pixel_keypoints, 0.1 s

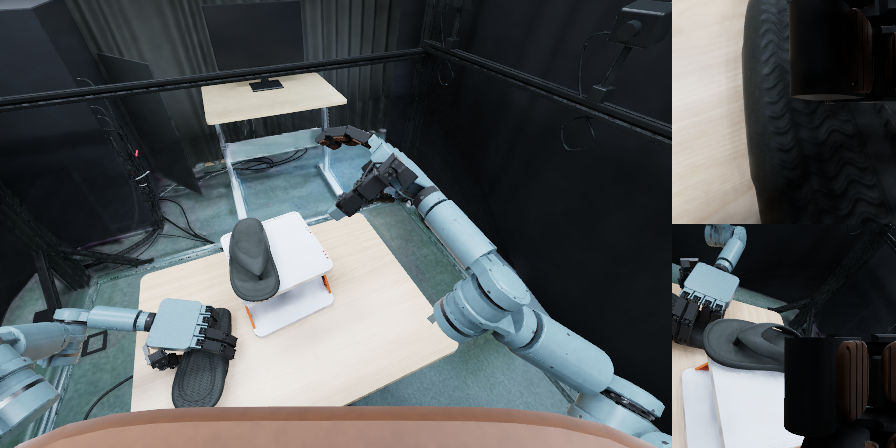R 4 -59 496, -74 58 35, 14 64 -75, 137, tips -79 -45 123, -121 -198 98, -96 -210 93, -14 -82 61, 5 -92 53. L -339 323 727, -19 66 73, 91 -15 38, 97, tips -70 60 115, -98 174 111, -72 181 110, -12 82 60, 8 92 53. Base. Camera 770, -1 -73 -68

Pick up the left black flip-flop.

R559378500496414503510494496t501501500i500501501m500501501r500500500l500500500 L358665500379686487352698514t499500500i500500500m500500500r500500500l500500500 B500500500
